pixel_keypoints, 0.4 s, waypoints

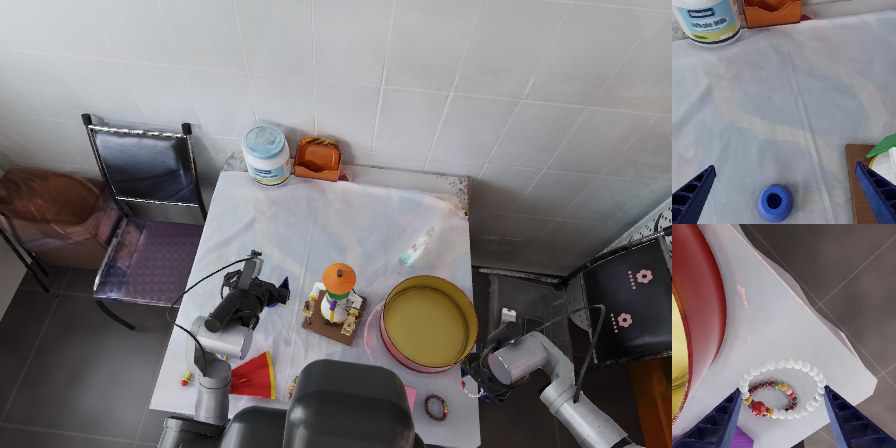R 362 425 1105, -4 49 87, 65 68 -35, 61. L -183 132 1117, 22 -40 89, 96 26 -12, 103. Camera 1264, 2 -49 -87

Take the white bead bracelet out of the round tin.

R644741539619737532641766538
